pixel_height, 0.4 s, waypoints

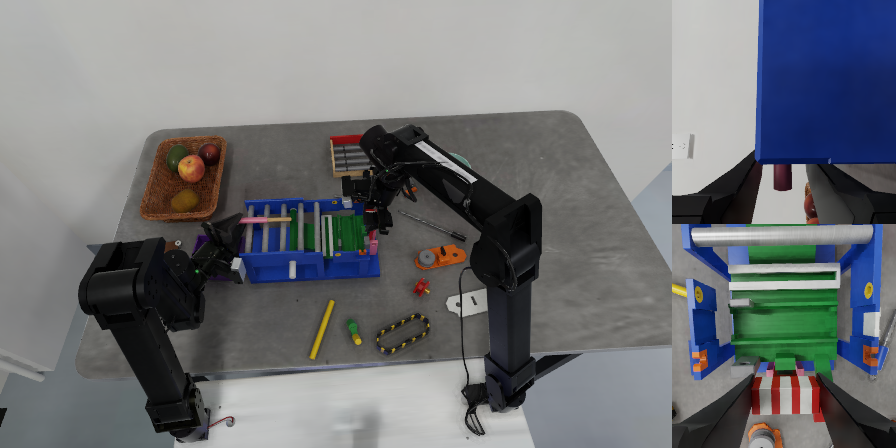R 63 722 508, -24 97 0, -3 -1 100, 48. L -233 734 513, 49 0 87, 0 100 0, 30. Camera 865, -1 82 57, 100 1 0

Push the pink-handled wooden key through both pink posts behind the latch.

R369219143500500500455 L238222131472502499499
